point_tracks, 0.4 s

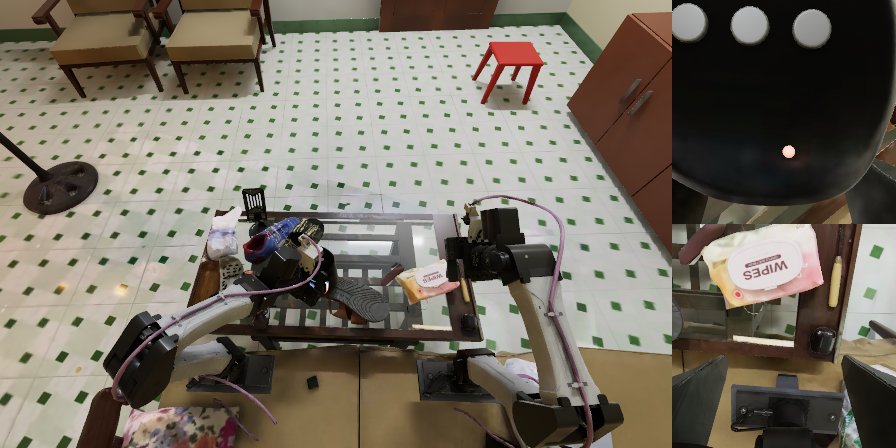R 323 118 780, -1 8 100, 100 -6 1, 87. L -75 178 927, 52 -3 85, 77 45 -46, 87. Camera 1047, -2 -56 -83
0: (489.9, 275.6, 0.660)
1: (444.5, 272.8, 0.779)
2: (487.1, 270.4, 0.780)
10: (283.7, 292.9, 0.825)
11: (324.2, 294.1, 0.903)
12: (297.8, 274.8, 0.952)

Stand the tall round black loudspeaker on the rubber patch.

0: (490.0, 275.5, 0.660)
1: (444.6, 272.7, 0.779)
2: (487.3, 270.2, 0.781)
10: (270.0, 296.1, 0.769)
11: (314.4, 297.5, 0.847)
12: (286.7, 276.7, 0.896)
